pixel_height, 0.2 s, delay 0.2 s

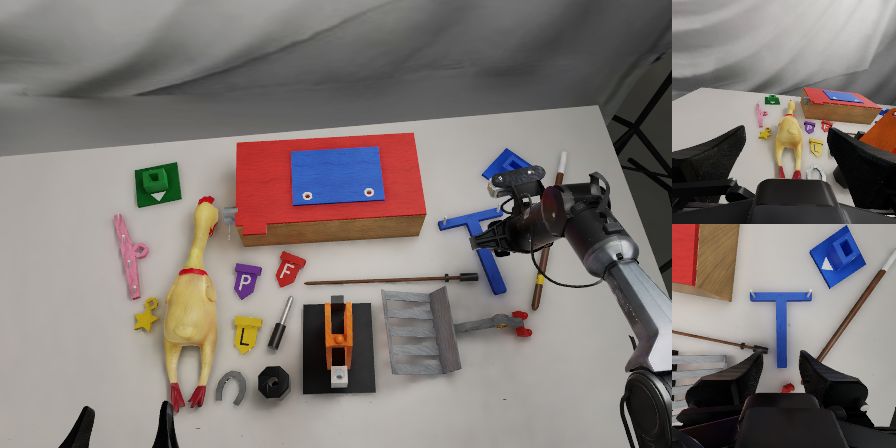R 281 781 341, -5 97 22, 98 0 21, 43. L -271 712 63, -3 20 98, 99 -10 5, 100. Camera 899, 0 90 43, 100 0 0

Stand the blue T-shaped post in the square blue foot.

R498241084491497498499
